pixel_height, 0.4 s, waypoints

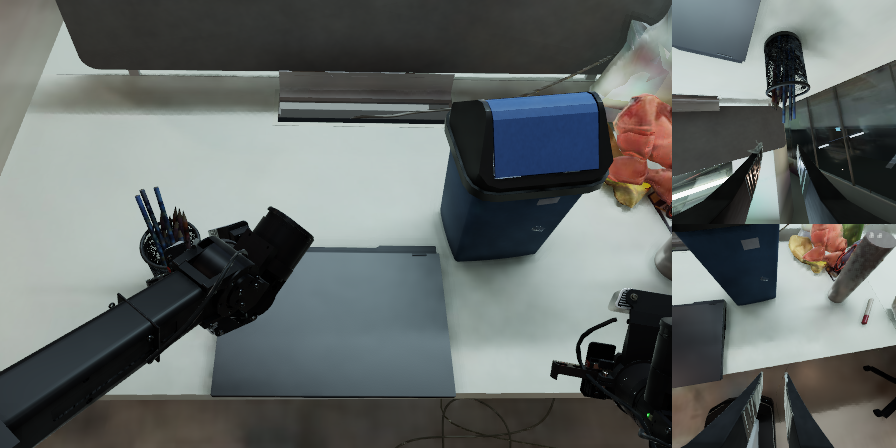R 349 657 266, 13 74 65, 98 -1 -19, 24. L -167 658 425, -49 54 68, -85 -12 -51, 40. Camera 856, 2 82 57, 100 -3 0

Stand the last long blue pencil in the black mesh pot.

R610359199500500500501 L200249205501499500499
